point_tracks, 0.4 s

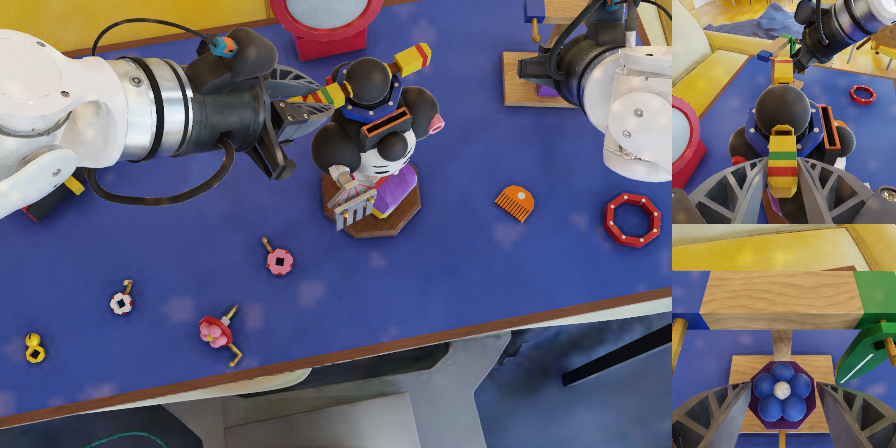R 276 -194 860, 3 -36 93, 100 3 -2, 40. L -17 -117 677, 72 -17 67, 48 82 -31, 17. Camera 1036, 0 -34 -94
0: (595.1, 80.2, 0.749)
1: (539.9, 61.9, 0.861)
2: (589.9, 63.3, 0.860)
10: (211.1, 108.6, 0.596)
11: (326.7, 115.9, 0.671)
12: (308.6, 86.1, 0.682)

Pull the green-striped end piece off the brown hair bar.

0: (592.6, 82.5, 0.755)
1: (554.7, 65.1, 0.867)
2: (571.3, 65.6, 0.867)
10: (210.9, 108.7, 0.596)
11: (322.4, 109.2, 0.674)
12: (312.5, 92.9, 0.680)
